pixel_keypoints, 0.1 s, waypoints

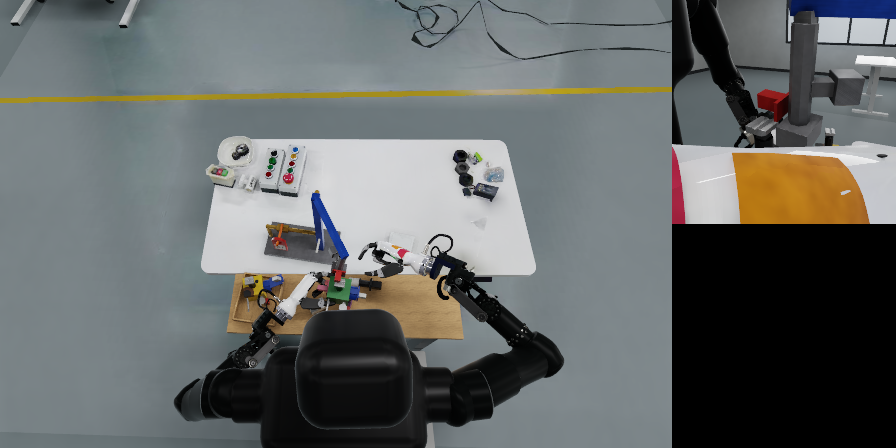R 77 117 1021, -94 32 -8, -33 -85 40, 39, tips -71 108 181, -80 174 201, -69 120 144, -87 119 134, -108 124 126. L -5 206 1101, 97 9 -22, 18 -90 40, 63, tips -1 128 174, 1 211 182, 17 144 132, 32 153 122, 53 161 116. Camera 1237, -1 -44 -90

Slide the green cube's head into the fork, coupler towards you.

R561553508524581490518548496t500499500 L461593500501586497497618503t500500500i500500500
